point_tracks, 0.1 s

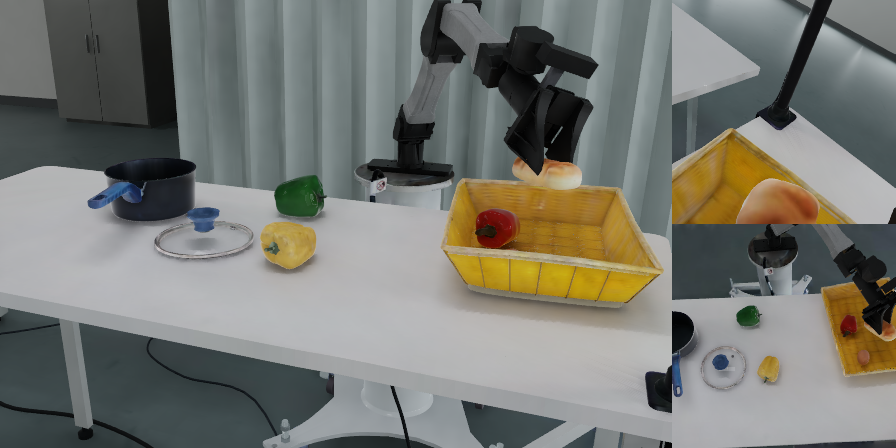R 316 -77 1014, 21 64 -74, -90 -17 -40, 47. Camera 441, 0 -94 -34
0: (518.5, 128.0, 1.103)
1: (568.8, 176.3, 1.027)
2: (533.3, 167.1, 1.001)

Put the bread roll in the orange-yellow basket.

0: (541.9, 171.3, 1.112)
1: (584.4, 226.1, 1.035)
2: (550.0, 218.9, 1.017)
